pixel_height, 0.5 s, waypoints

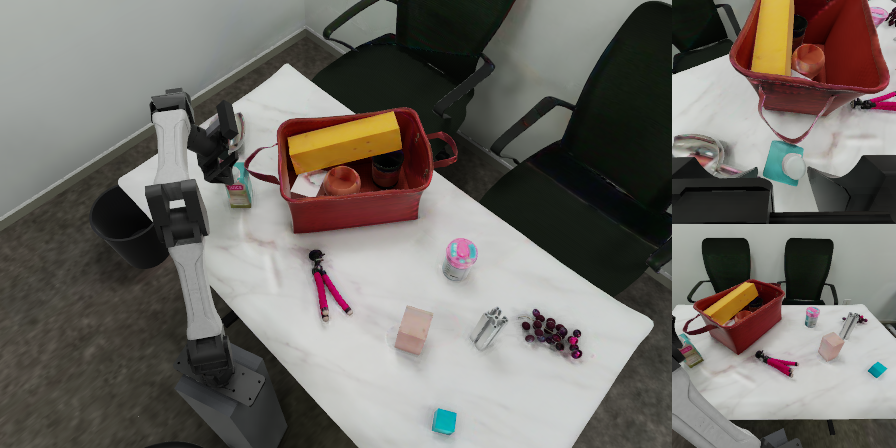R -268 1053 810, 62 77 15, 26 -2 -97, 74. Camera 1181, 0 85 53, 100 0 0

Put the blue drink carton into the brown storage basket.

R236176103500512500500
